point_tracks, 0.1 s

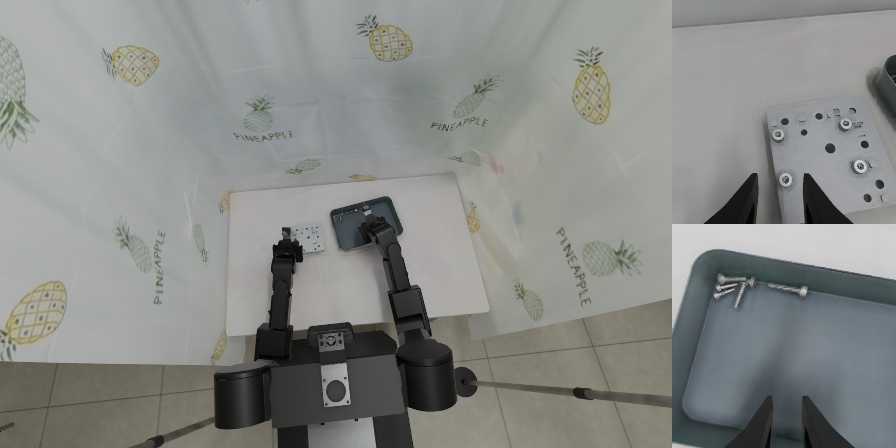R 115 7 1280, -24 -16 96, 90 -41 15, 16. L -163 63 1242, 4 -46 89, 100 3 -2, 25. Camera 1292, -2 -40 -92
0: (377.6, 231.8, 1.165)
1: (362.2, 227.9, 1.278)
2: (370.6, 224.0, 1.283)
10: (286.2, 259.2, 1.136)
11: (297.8, 241.3, 1.242)
12: (285.5, 240.9, 1.243)

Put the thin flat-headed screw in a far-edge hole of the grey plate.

0: (361.4, 219.1, 1.186)
1: (350.0, 221.9, 1.302)
2: (358.7, 218.7, 1.308)
10: (293.6, 251.4, 1.132)
11: (305.6, 235.7, 1.239)
12: (293.1, 234.8, 1.241)
